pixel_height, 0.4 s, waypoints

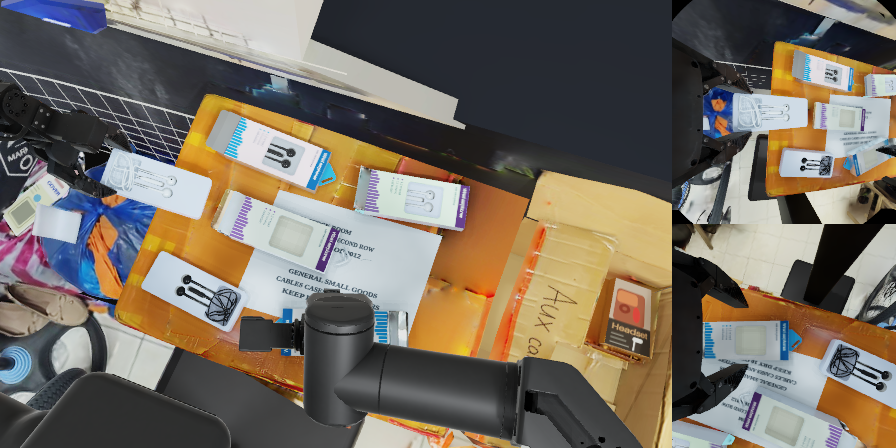R -8 963 18, -2 100 -2, 3 2 100, 100. L -370 924 292, 35 93 -11, -27 -1 -96, 72. Camera 1001, 0 98 21, 100 0 0

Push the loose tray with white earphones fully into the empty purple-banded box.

R340297087508516528501 L119171077500500500485
